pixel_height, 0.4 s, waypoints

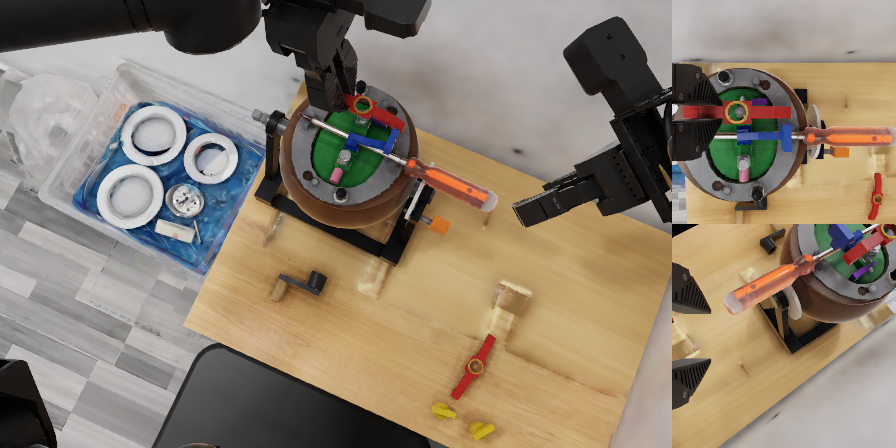R 232 647 175, -25 97 4, 84 19 51, 43. L 3 631 301, 17 98 -8, -44 1 -90, 12. Camera 884, 0 97 23, 100 0 0

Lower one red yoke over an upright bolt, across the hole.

R539203237500500500501 L341098243500501501488
